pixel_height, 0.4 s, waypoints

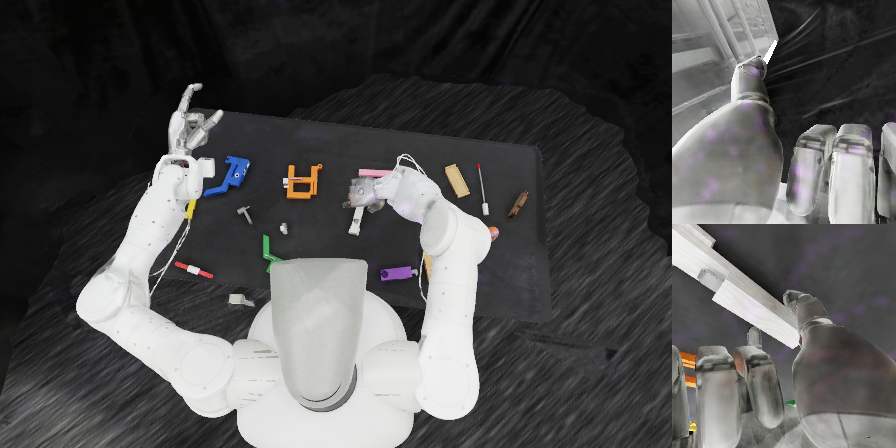R 72 1259 452, 2 99 16, 96 2 -26, 43, tips -49 -70 200, -46 -122 201, -24 -78 98, -3 -82 92, 18 -87 80. L -314 905 593, 80 -15 59, -56 19 81, 95, tips -58 42 199, -60 154 197, -25 75 101, -5 78 96, 15 80 86. Camera 1288, -1 96 30, 100 1 0

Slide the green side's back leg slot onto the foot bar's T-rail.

R361204051500500500502t500499500i500501500 L213105383500500500501
